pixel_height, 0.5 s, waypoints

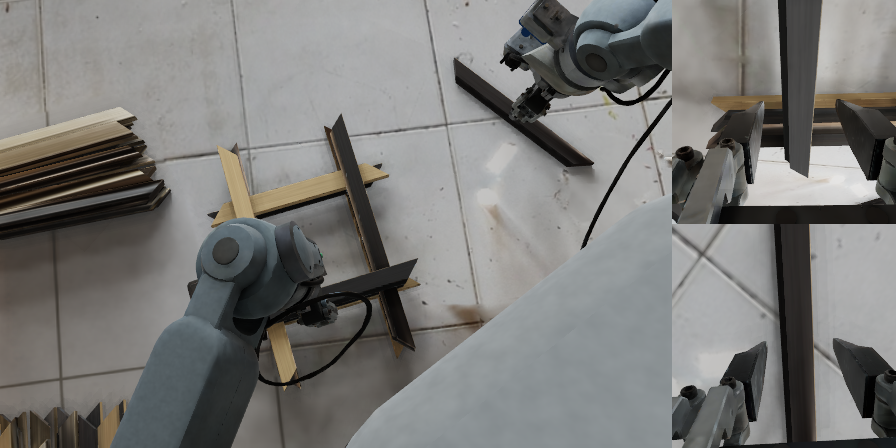R 271 1136 454, -14 98 11, 64 0 77, 45. L -11 1068 169, 25 97 7, -29 0 96, 47. Camera 1188, 0 97 24, 100 0 0

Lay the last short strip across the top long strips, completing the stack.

R518114016500500500501 L326292121500500500502
